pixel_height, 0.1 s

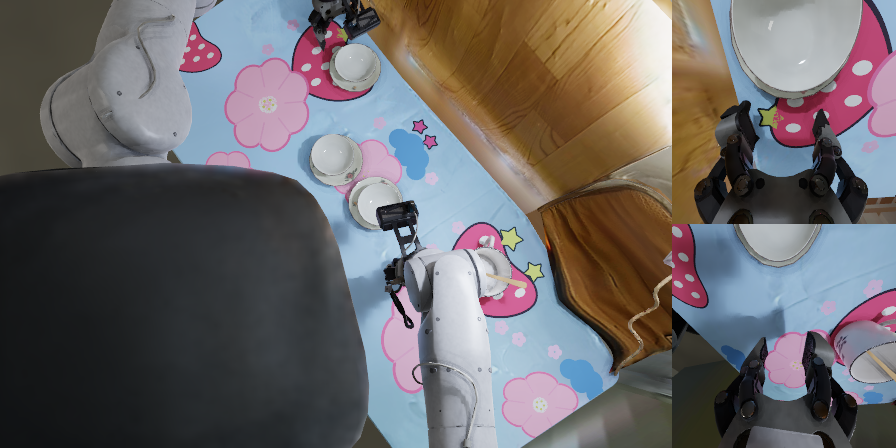R 132 941 80, -10 98 17, 97 5 23, 51. L 6 1015 599, 18 94 -29, -85 0 -53, 77. Camera 1034, 0 99 17, 100 0 0

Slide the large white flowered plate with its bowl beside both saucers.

R405266092500500500499 L342044010500500500499
